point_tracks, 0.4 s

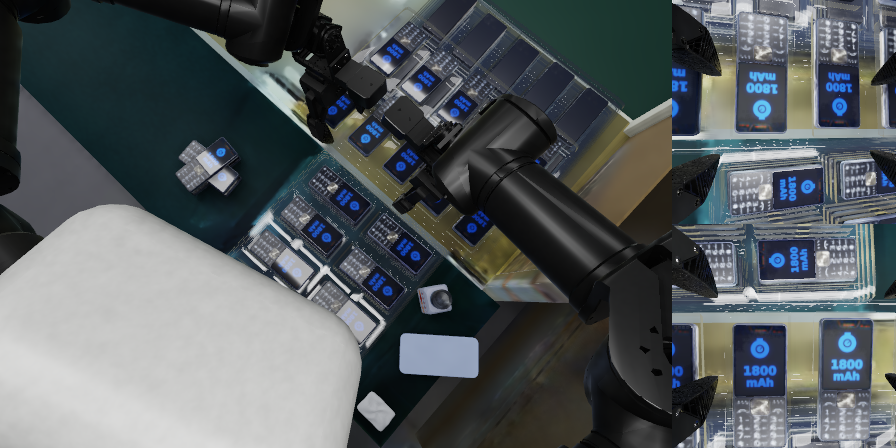R 153 -72 809, -10 7 99, 69 -72 12, 78. L 21 -194 832, 25 38 89, -68 72 -12, 78. Camera 891, 0 -17 -99
0: (435.1, 175.9, 0.689)
1: (397.7, 205.0, 0.803)
2: (430.8, 169.6, 0.814)
10: (330.9, 87.0, 0.725)
11: (329.5, 144.3, 0.826)
12: (362.7, 110.6, 0.838)

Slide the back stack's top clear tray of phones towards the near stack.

0: (423.4, 182.7, 0.686)
1: (394.5, 202.4, 0.802)
2: (414.3, 181.3, 0.808)
10: (319.2, 92.4, 0.721)
11: (326.2, 142.2, 0.825)
12: (346.1, 122.0, 0.831)
